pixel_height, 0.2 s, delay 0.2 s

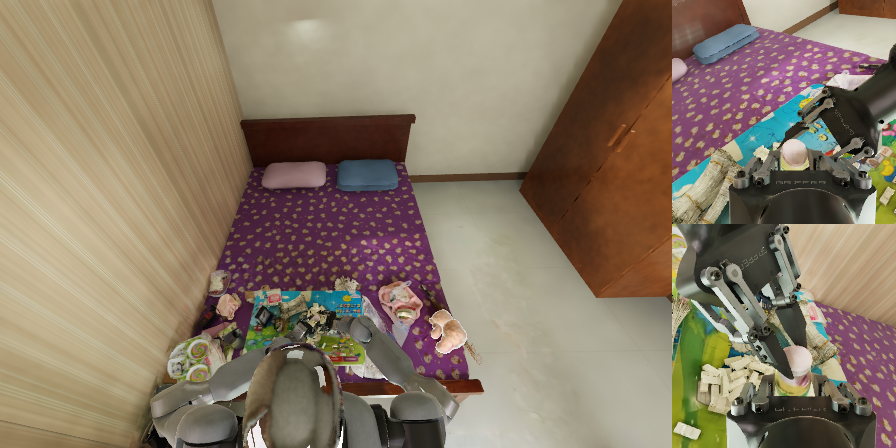R -133 1265 610, -69 56 46, 19 -46 86, 43. L -131 1225 588, 35 60 72, 77 25 -58, 32. Camera 1607, -2 72 70, 100 3 0

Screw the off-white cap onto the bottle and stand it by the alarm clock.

R317318342500500500457 L316319379500503502468
